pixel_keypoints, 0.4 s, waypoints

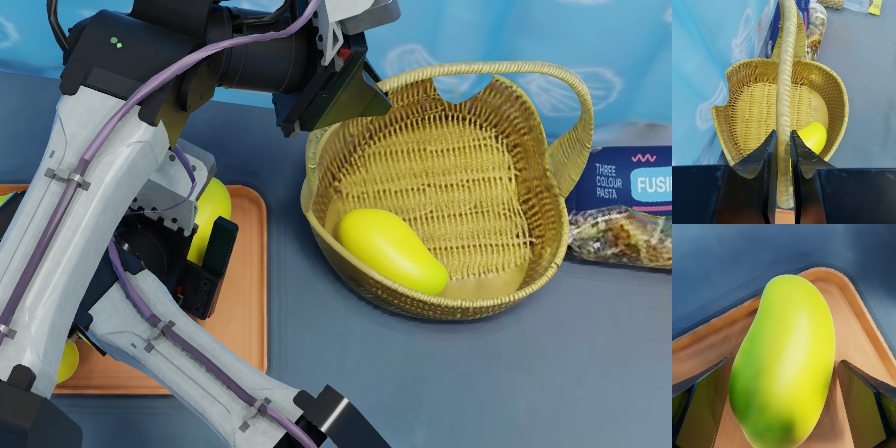R -149 16 1076, 36 -42 83, 88 45 -15, 86. L 32 -101 877, 89 5 45, 17 88 -44, 9. Camera 1047, 0 -33 -94

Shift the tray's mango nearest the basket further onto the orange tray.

R275614457284470456390545461 L399284500544324502538292498
